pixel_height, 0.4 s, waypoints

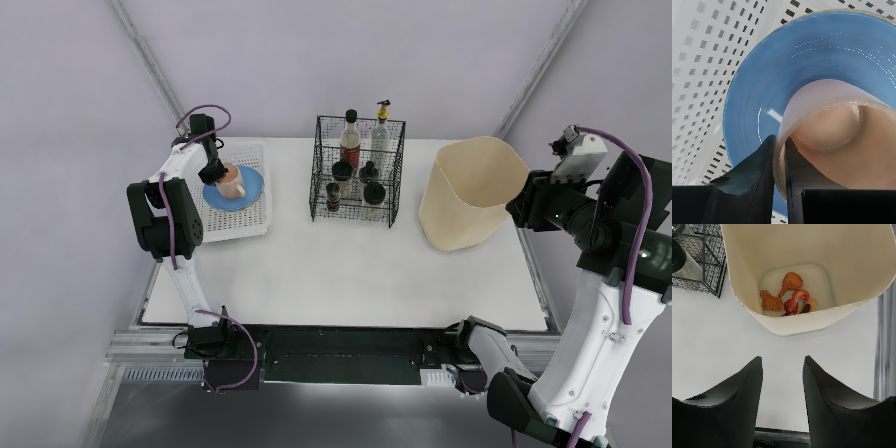R 346 474 326, -6 53 84, 100 0 7, 28. L -393 739 602, -38 83 42, 79 5 62, 5. Camera 837, -1 86 51, 100 1 0

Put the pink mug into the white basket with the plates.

R520204362500500500500 L214182096500500500525
